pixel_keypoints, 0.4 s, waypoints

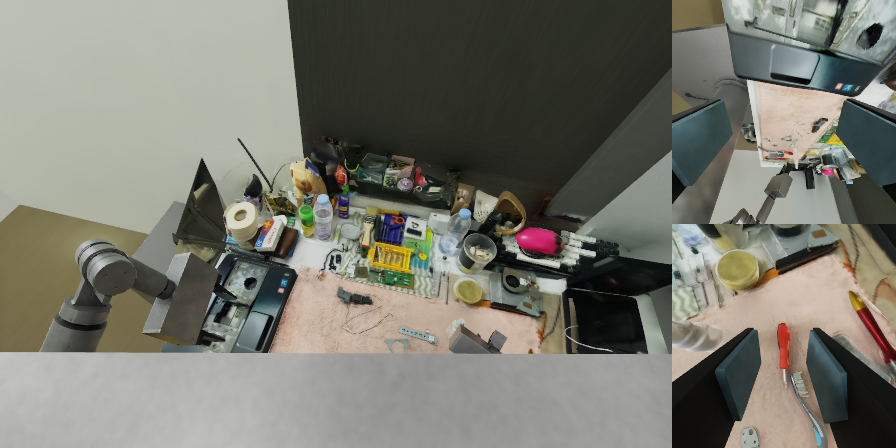R 347 286 750, 35 9 93, 78 53 -35, 34. L -245 200 688, 40 54 74, 9 -83 55, 82. Base. Camera 875, 1 -56 -83

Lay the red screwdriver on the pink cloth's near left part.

R642716564628682555648703556 L345607500394605500380675500 B500500500
